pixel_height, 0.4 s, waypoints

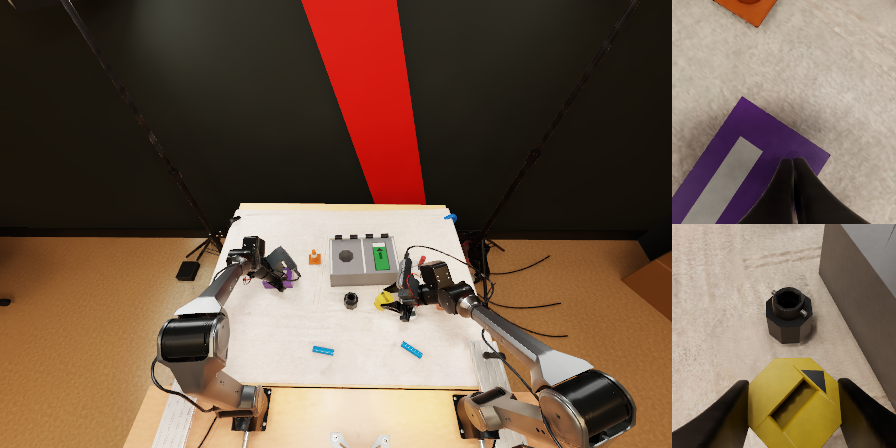R 134 774 339, -73 65 21, 27 0 96, 46. L -201 817 436, 34 90 25, 60 0 -80, 0. Camera 876, -2 77 63, 100 3 0

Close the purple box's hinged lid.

R387298102500500500454 L284279053499500500500
